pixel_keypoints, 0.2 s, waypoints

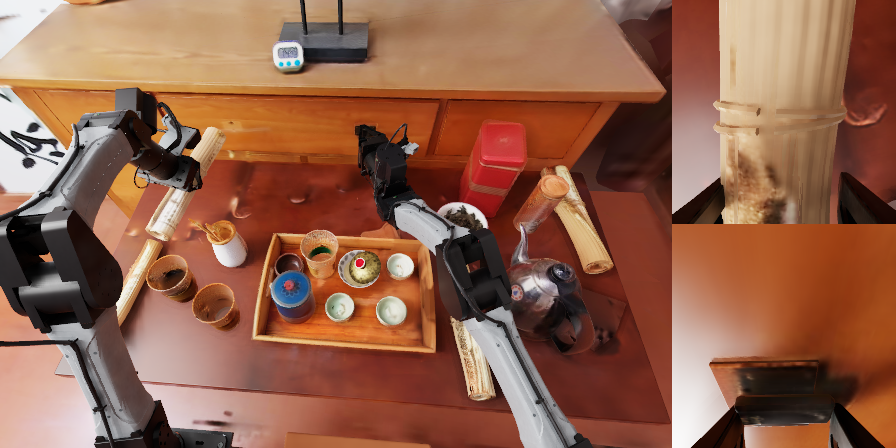R 72 -225 886, -25 -80 55, 3 56 83, 41. L -332 -96 776, 8 20 98, 96 24 -13, 52. Camera 698, -3 -56 -83

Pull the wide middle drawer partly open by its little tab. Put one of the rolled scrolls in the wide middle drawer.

R544424486530361493530386486 L313391411362426427337409427
